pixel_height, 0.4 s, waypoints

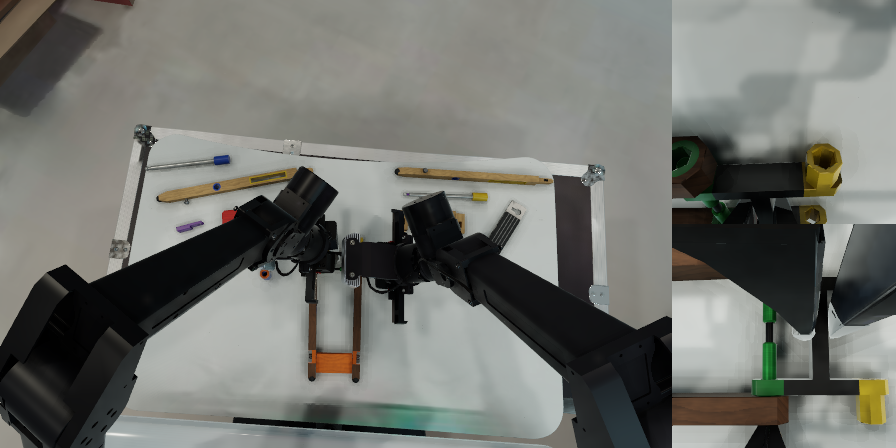R 55 744 91, -54 84 2, 3 0 100, 0. L -3 742 117, 38 92 -2, 4 1 100, 9. Camera 759, 0 98 22, 100 0 0

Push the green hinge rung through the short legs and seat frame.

R371269016500500500500 L330253029500500500509
